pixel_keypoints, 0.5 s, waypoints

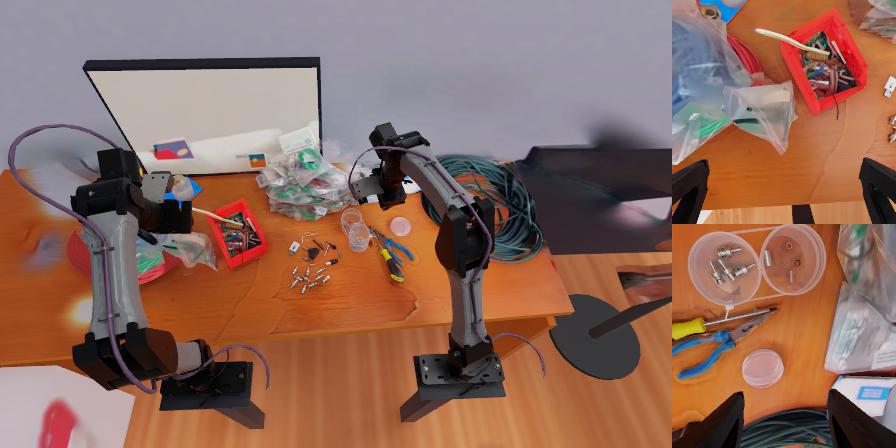R 130 -69 1029, -9 41 91, -26 -89 38, 49. L -369 -4 816, -3 14 99, 100 -3 3, 90. Camera 977, 1 -56 -83

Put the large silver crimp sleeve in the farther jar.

done
